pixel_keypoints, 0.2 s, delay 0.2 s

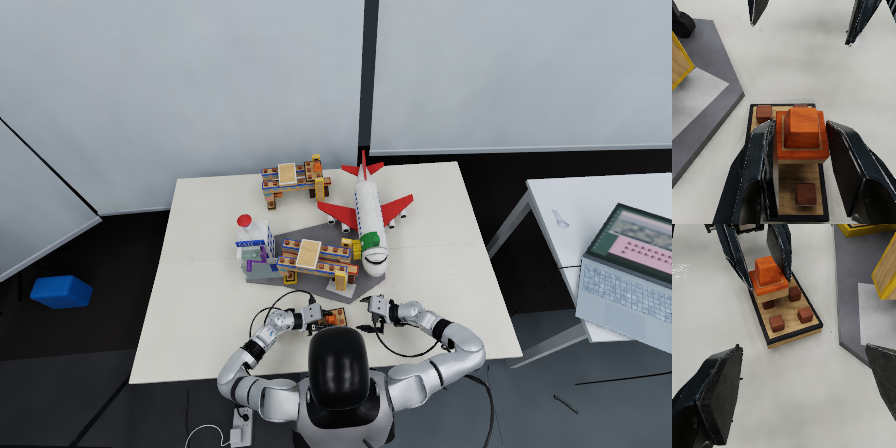R 79 281 1097, -84 15 52, 16 -84 51, 78. L -17 301 1104, 89 8 45, 18 84 -51, 31. Camera 1153, -2 -52 -85

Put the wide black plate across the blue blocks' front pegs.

R566636492526660494533610498 L459646502496653505494635499
